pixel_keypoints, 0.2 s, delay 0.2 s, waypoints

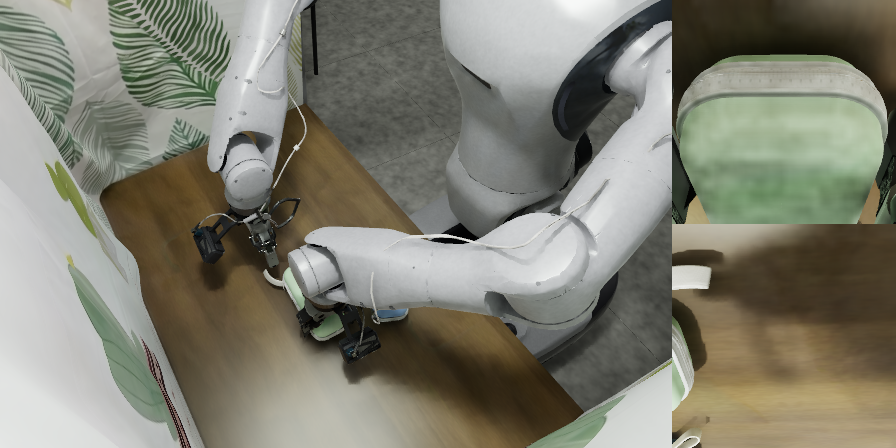R -157 42 964, 0 58 81, -49 -71 51, 120. L -21 194 913, -1 55 84, -87 40 -28, 83. Camera 873, -1 -57 -82

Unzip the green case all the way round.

R419499545441584542415510541 L489608501472660504507632497
